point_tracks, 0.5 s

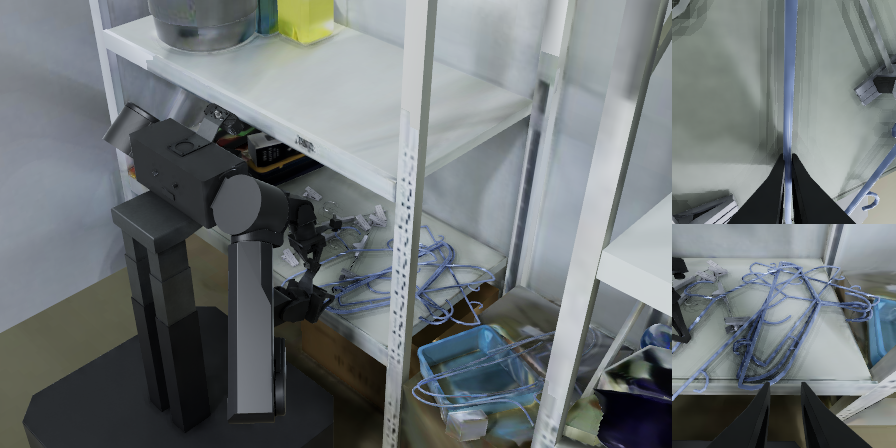R -22 170 1965, 64 -5 77, 72 41 -56, 23. L -60 112 2212, 21 90 39, 47 26 -85, 5. Camera 1410, 0 -81 -59
0: (292.2, 302.9, 1.872)
1: (320.3, 292.3, 1.977)
2: (333.3, 300.8, 1.953)
10: (303.3, 225.7, 2.165)
11: (315.6, 267.8, 2.201)
12: (311.4, 264.9, 2.222)

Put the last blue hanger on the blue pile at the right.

0: (292.2, 302.9, 1.872)
1: (320.1, 292.2, 1.977)
2: (333.4, 300.8, 1.952)
10: (304.1, 218.0, 2.149)
11: (315.9, 260.2, 2.187)
12: (312.3, 258.0, 2.204)
